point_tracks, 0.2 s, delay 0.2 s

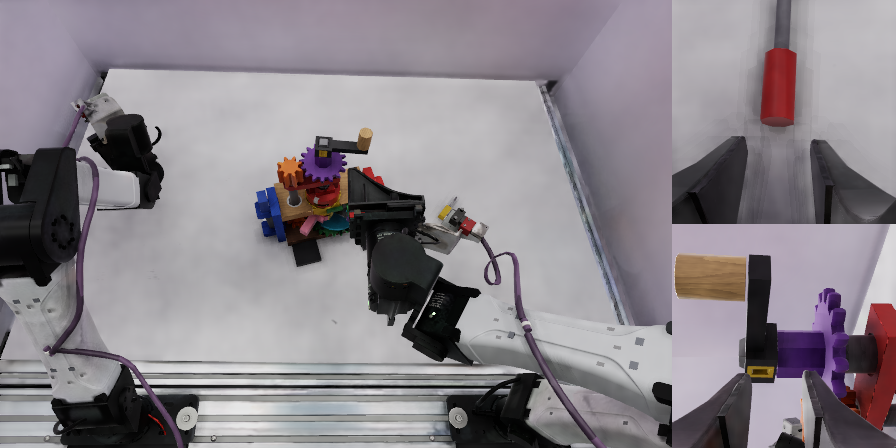R 33 -64 563, -1 -87 50, 6 50 86, 23. L -455 -154 815, -66 -47 59, 72 -60 34, 29. Camera 704, 3 -46 -89
0: (361.3, 253.9, 0.503)
1: (358.0, 171.6, 0.544)
2: (358.2, 188.8, 0.581)
10: (144.1, 174.1, 0.745)
11: (133.9, 146.1, 0.823)
12: (112.9, 158.6, 0.807)

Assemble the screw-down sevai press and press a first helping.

0: (391.7, 269.2, 0.505)
1: (391.8, 190.7, 0.560)
2: (399.1, 210.8, 0.594)
10: (144.1, 174.1, 0.745)
11: (133.8, 146.1, 0.823)
12: (113.0, 158.5, 0.807)
